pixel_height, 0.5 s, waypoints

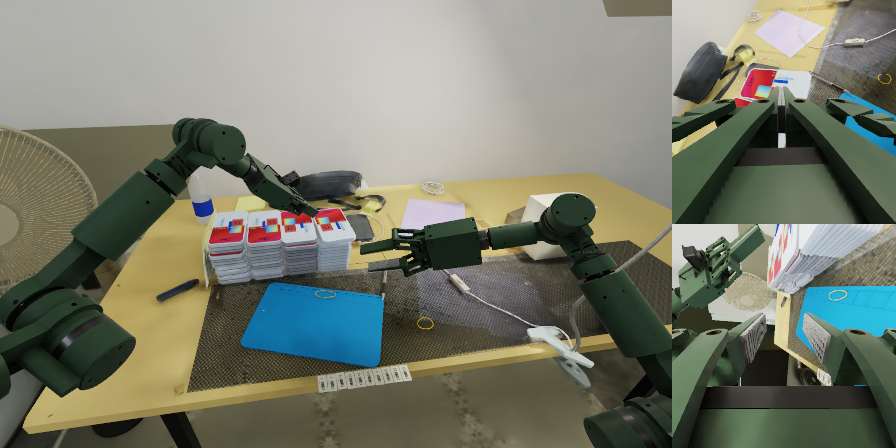R 73 423 536, -93 33 17, 35 93 12, 47. L -60 393 683, 50 70 51, 52 23 -82, 0. Base. Head 0 32. Camera 608, 0 53 85, 100 0 0

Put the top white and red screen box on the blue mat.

R370258185500500499501 L312212214500500500500 B524504495
